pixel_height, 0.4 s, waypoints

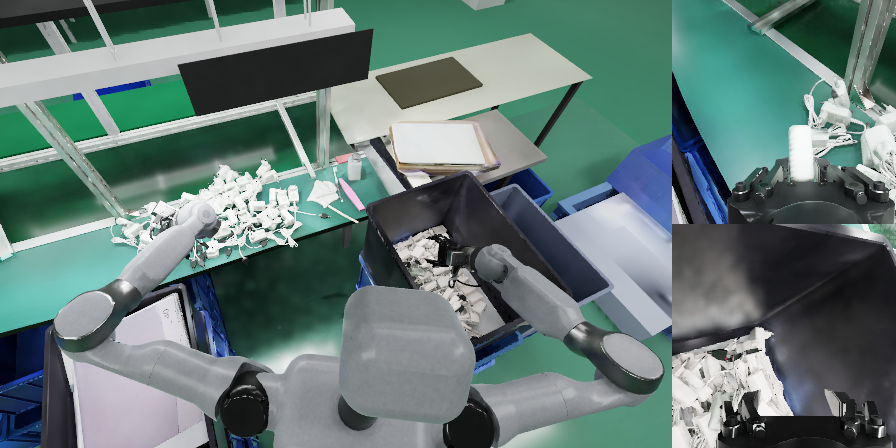R 342 1067 624, -38 73 57, 4 -61 79, 67. L -559 988 590, -72 68 16, 22 -1 98, 24. Camera 1134, 2 83 56, 100 -3 0

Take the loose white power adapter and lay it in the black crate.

R424234167538470500501 L174235183508539505476
